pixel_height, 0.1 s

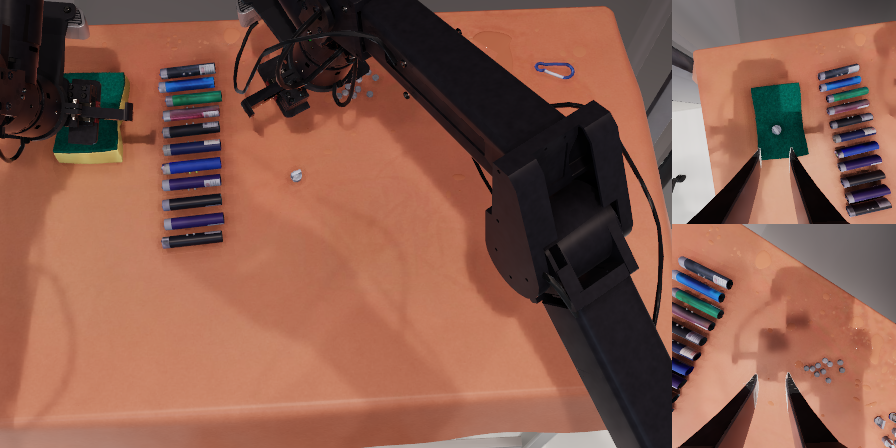R -33 799 522, -18 95 26, 83 1 56, 25. L -276 775 475, 3 90 45, 100 1 -9, 26. Camera 850, 0 91 42, 100 0 0

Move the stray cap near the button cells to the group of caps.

R308091051500500500501 L068117075500500500499
